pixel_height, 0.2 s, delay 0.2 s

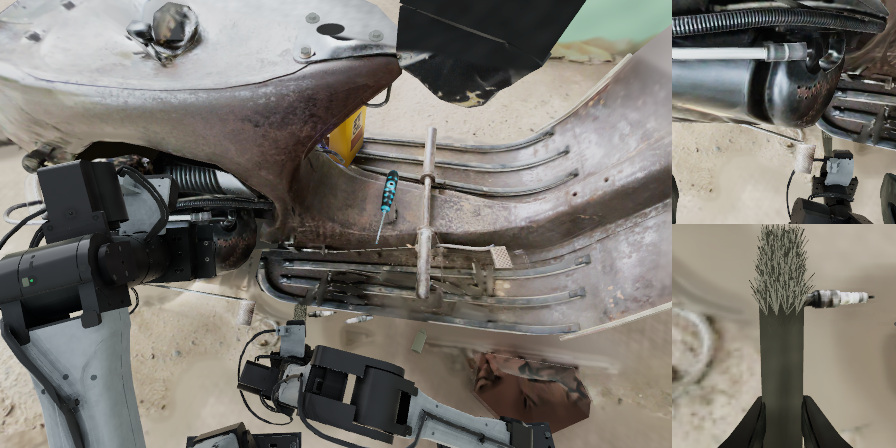R -103 967 185, 1 77 64, 100 -4 4, 18. L -234 497 229, -3 86 50, 100 0 7, 98. Camera 1068, -1 88 48, 100 1 0

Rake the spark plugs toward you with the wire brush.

R295343120502499502482 L175249571500500500500
